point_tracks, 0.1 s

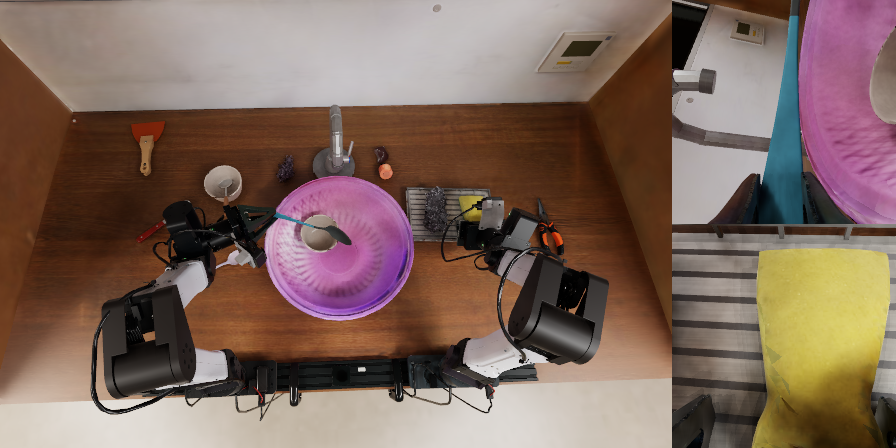R 362 0 958, -7 -37 93, 100 -3 6, 73. L -145 -19 804, 88 -38 28, -1 59 81, 20. Camera 915, 1 -36 -93
0: (493.4, 243.0, 0.847)
1: (455.0, 224.6, 0.955)
2: (488.9, 223.5, 0.961)
10: (218.8, 236.3, 0.770)
11: (272.3, 220.6, 0.820)
12: (269.8, 209.7, 0.787)

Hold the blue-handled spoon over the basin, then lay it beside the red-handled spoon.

0: (506.9, 229.2, 0.780)
1: (462.7, 209.8, 0.888)
2: (505.1, 208.7, 0.891)
10: (218.8, 236.2, 0.770)
11: (271.9, 218.8, 0.815)
12: (270.2, 211.4, 0.793)
